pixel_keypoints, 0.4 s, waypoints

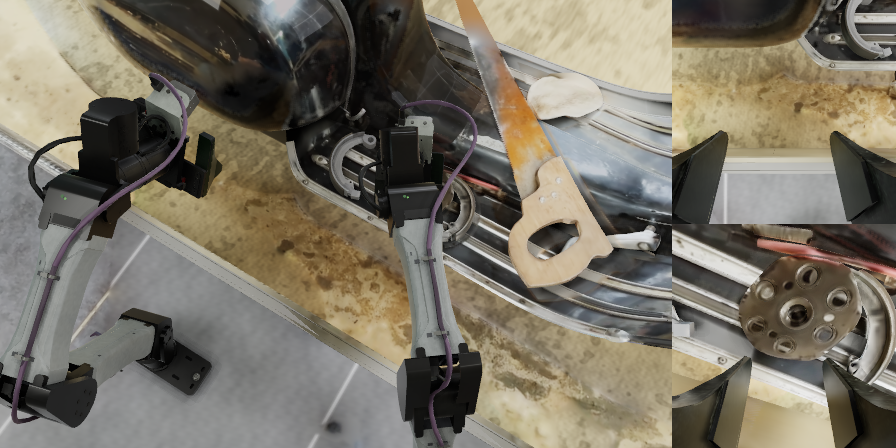R 133 -54 1044, 21 -25 95, 98 9 -19, 59. L -227 -112 925, 43 -44 79, 86 47 -21, 87. Camera 1336, 0 -39 -92

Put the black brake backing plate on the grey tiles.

R571467512558441509598445509
